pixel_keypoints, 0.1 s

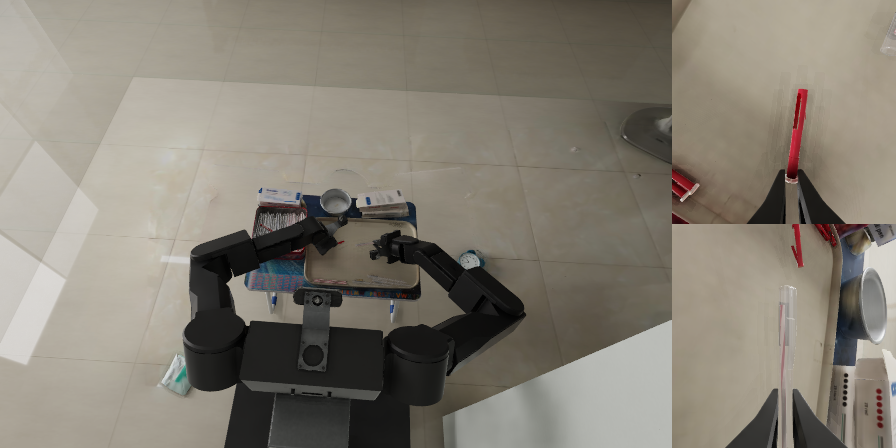R 139 66 1361, -60 -11 79, -12 -96 -23, 8. L -24 75 1364, 29 34 89, 54 71 -45, 7. Camera 1248, 1 -52 -85

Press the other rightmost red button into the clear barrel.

R562537500537532498536524500 L482516493495537494493531491
